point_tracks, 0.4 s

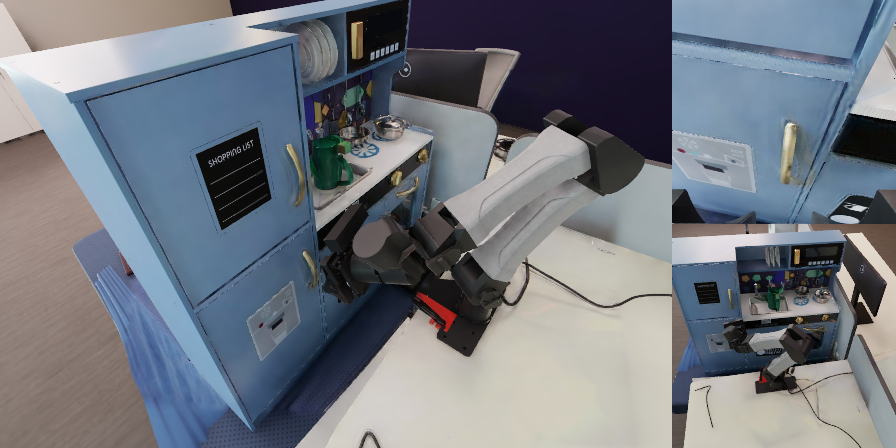R -3 112 649, -74 7 67, 49 -63 61, 47. Camera 599, -6 -76 -65
0: (385.3, 283.8, 0.569)
1: (325.8, 293.4, 0.629)
2: (342.3, 268.6, 0.669)

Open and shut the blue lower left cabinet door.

0: (372.6, 286.8, 0.580)
1: (313.2, 287.7, 0.638)
2: (331.6, 266.2, 0.677)
